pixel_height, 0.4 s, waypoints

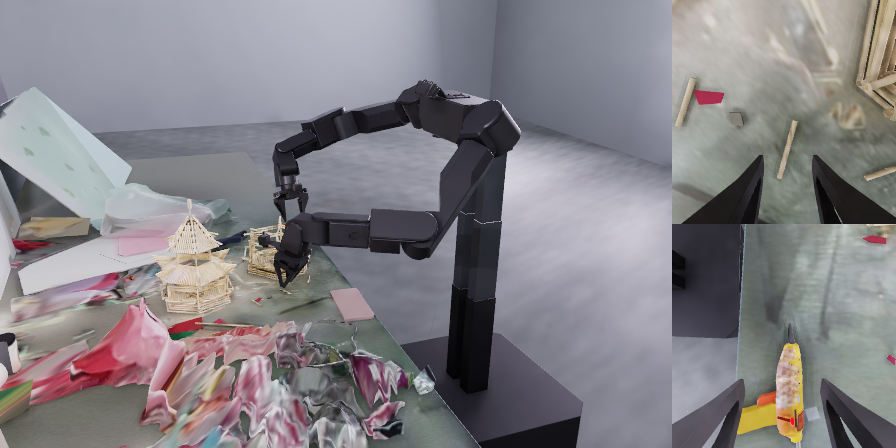R -142 729 2067, 15 92 -36, -93 1 -38, 59. L -135 754 1616, -24 97 10, 39 0 92, 37. Camera 791, 0 34 94, 100 0 0

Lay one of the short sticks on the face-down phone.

R294217062500500500501 L287289012500499500500
